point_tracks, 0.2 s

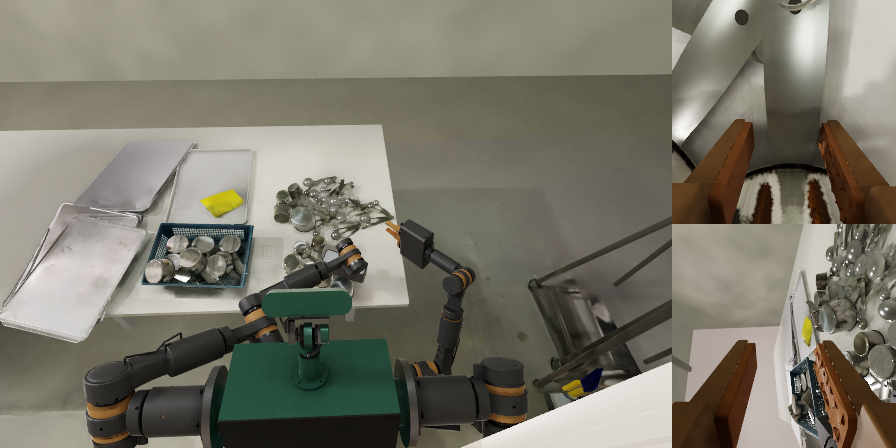R 170 11 1256, -69 -48 54, 12 66 74, 24. L 33 187 1397, 3 45 89, 94 30 -18, 27. Camera 1265, 2 -57 -82
0: (420.3, 247.1, 1.192)
1: (389.6, 223.0, 1.240)
2: (389.9, 232.0, 1.272)
10: (345.1, 264.9, 1.290)
11: (351.7, 279.3, 1.393)
12: (339.1, 275.0, 1.401)

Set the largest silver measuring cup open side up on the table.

0: (420.3, 247.1, 1.192)
1: (389.7, 223.1, 1.240)
2: (389.9, 231.9, 1.272)
10: (345.1, 264.9, 1.290)
11: (349.3, 278.5, 1.394)
12: (341.5, 275.9, 1.399)
